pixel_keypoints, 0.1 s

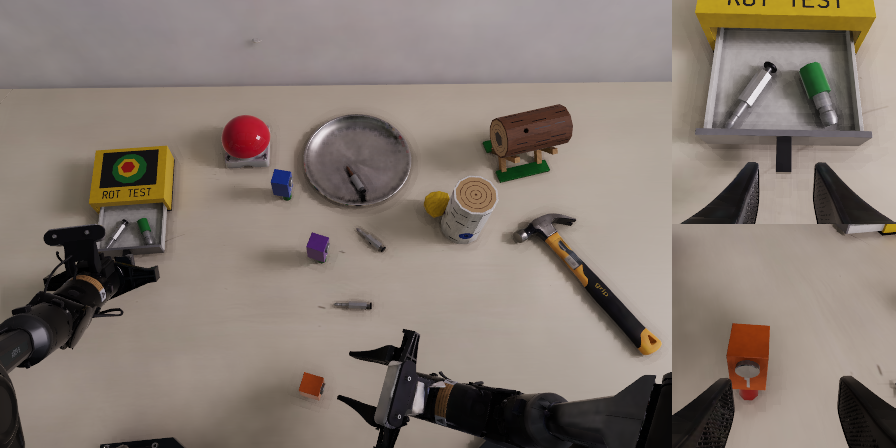R 25 220 763, -83 -7 56, 28 -91 30, 55. L -355 63 871, -5 -25 97, 100 -7 3, 29. Camera 876, 0 -43 -90

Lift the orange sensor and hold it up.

R598777512514787509527714514 L255598500300556500267559500
